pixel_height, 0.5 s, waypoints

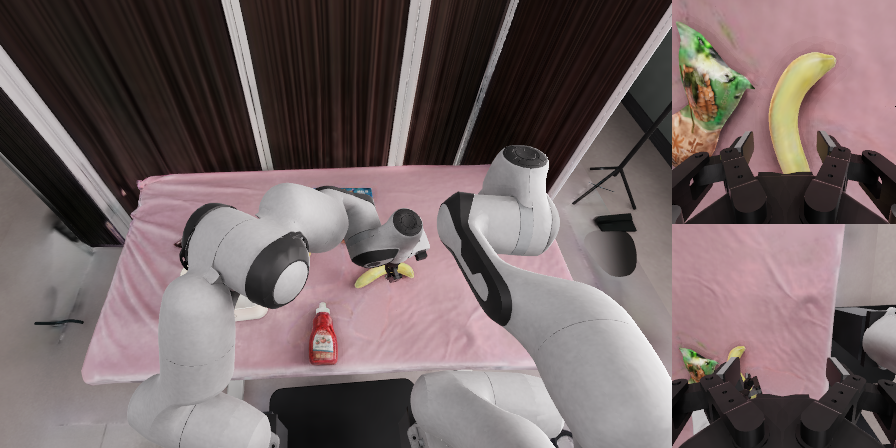R 291 795 449, -1 100 -2, 3 -2 -100, 85. L 123 1043 575, -6 98 21, 27 22 -94, 62. Camera 1102, -2 82 57, 100 2 0

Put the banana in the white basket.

L384268022500500500460
